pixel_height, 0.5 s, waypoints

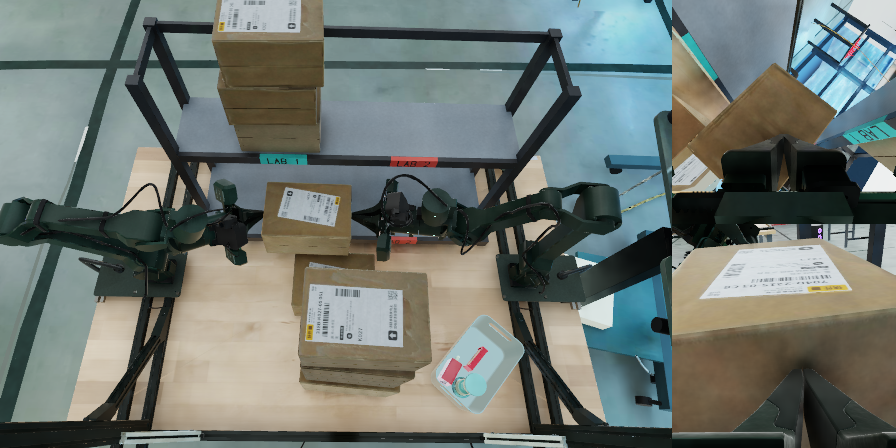R 66 834 414, -97 15 17, 18 6 98, 0. L -149 828 415, 80 34 49, -7 -76 64, 0. Camera 1028, 2 90 43, 100 -3 0

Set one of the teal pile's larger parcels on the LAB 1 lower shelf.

R348210182501503503500 L257209187499497500500
